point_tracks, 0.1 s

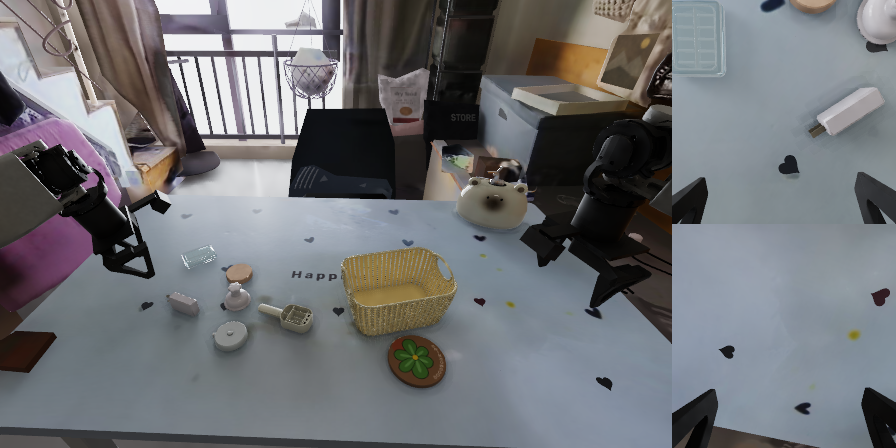R 355 84 505, 0 84 55, -28 -53 80, 89. L -369 69 636, 25 70 67, 56 46 -69, 89. Base. Head 0 33. Camera 509, 0 -84 -55
0: (604.7, 211.8, 0.439)
1: (602.4, 305.2, 0.461)
2: (541.3, 257.4, 0.548)
10: (97.8, 214.8, 0.556)
11: (147.9, 276.2, 0.598)
12: (139.0, 245.6, 0.673)
base: (0.000, 0.000, 0.000)
head: (0.000, 0.581)

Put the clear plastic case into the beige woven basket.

0: (604.9, 211.6, 0.439)
1: (602.4, 305.1, 0.461)
2: (541.4, 257.2, 0.548)
10: (97.8, 214.9, 0.556)
11: (147.9, 276.2, 0.598)
12: (138.9, 245.5, 0.673)
base: (0.010, -0.003, 0.000)
